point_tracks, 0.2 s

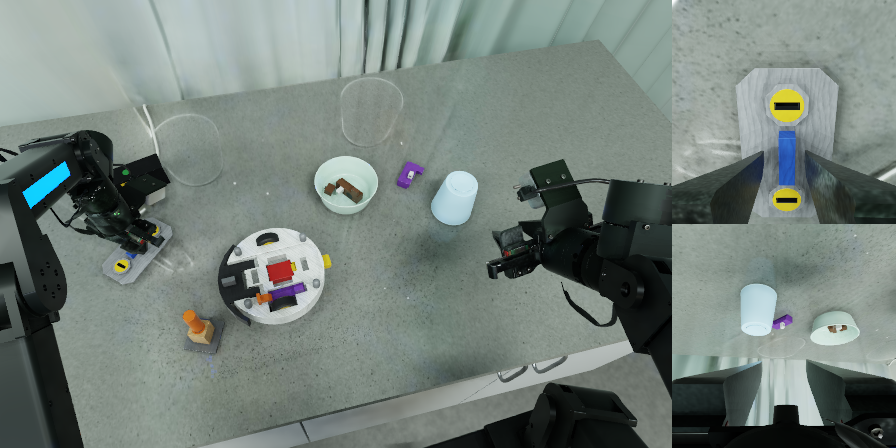R 238 11 581, -25 -21 94, -94 30 -19, 39. L -360 40 772, 0 53 85, -89 -40 24, 31. Camera 713, 1 -52 -85
0: (582.6, 257.6, 0.468)
1: (530.6, 226.0, 0.587)
2: (493.0, 239.1, 0.576)
10: (105.3, 209.2, 0.670)
11: (124.5, 240.5, 0.778)
12: (146.6, 252.2, 0.766)

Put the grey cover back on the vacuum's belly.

0: (582.6, 257.6, 0.468)
1: (530.8, 225.9, 0.587)
2: (492.7, 239.2, 0.576)
10: (105.3, 208.5, 0.670)
11: (131.1, 243.3, 0.775)
12: (139.8, 247.9, 0.770)
